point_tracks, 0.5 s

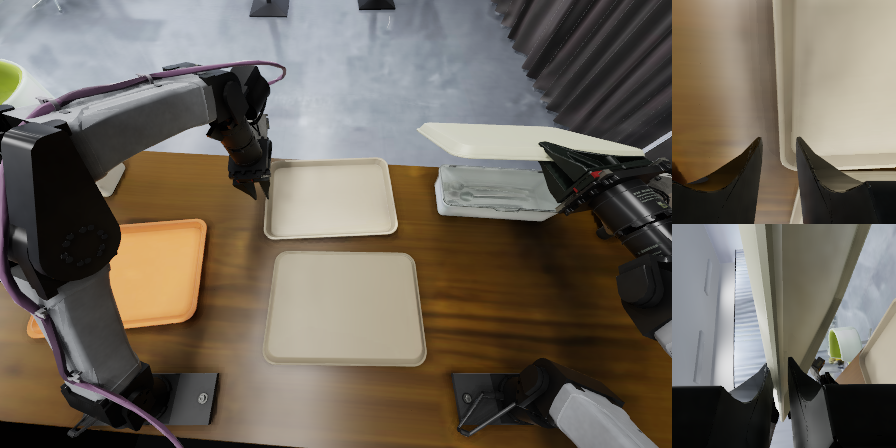R 313 -108 393, -22 -83 52, -4 54 84, 10. L -167 -71 592, 4 34 94, 100 -6 -1, 25. Camera 552, 0 -46 -89
0: (609.1, 217.0, 0.332)
1: (555.9, 142.5, 0.381)
2: (541.3, 158.3, 0.406)
10: (240.7, 161.5, 0.479)
11: (270.8, 191.3, 0.591)
12: (250.7, 192.7, 0.592)

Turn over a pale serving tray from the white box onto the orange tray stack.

0: (620.5, 213.1, 0.318)
1: (564.3, 136.2, 0.366)
2: (553.7, 147.0, 0.383)
10: (185.4, 173.1, 0.421)
11: (243.6, 199.5, 0.525)
12: (222.4, 203.7, 0.537)
